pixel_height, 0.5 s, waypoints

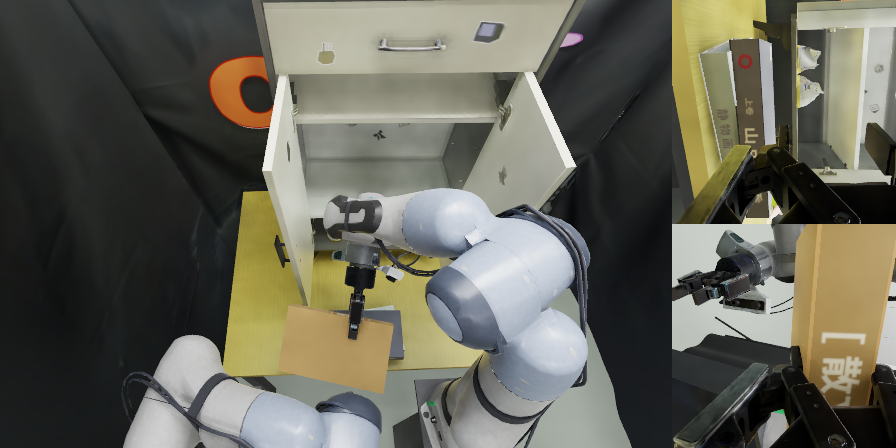R 22 924 253, -15 45 -88, -4 -89 -45, 39. L 13 1203 142, -7 3 100, 0 -100 3, 61. Camera 1343, -2 85 53, 100 2 0

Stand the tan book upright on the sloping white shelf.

R361316425526479497461 L352386059503502500501
